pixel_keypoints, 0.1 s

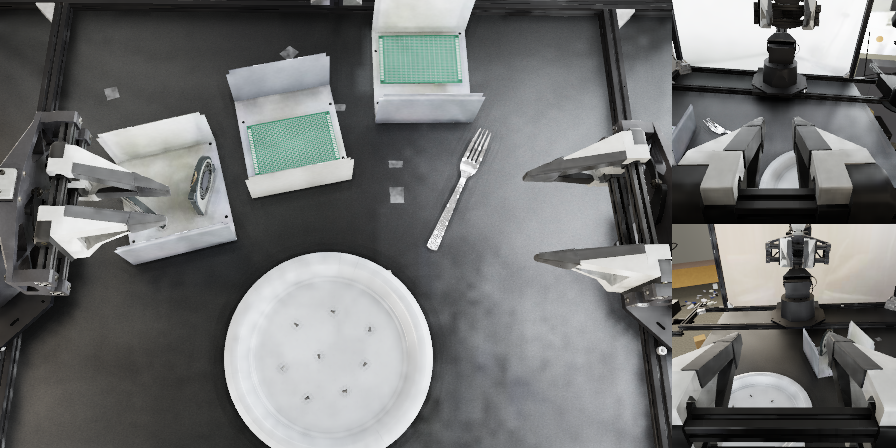R 173 -8 502, -100 2 -6, -3 -95 32, 65. L -155 -17 516, 100 2 9, 1 94 -34, 20. Camera 788, 1 -29 -96

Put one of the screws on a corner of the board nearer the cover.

L197474484343521506347466508
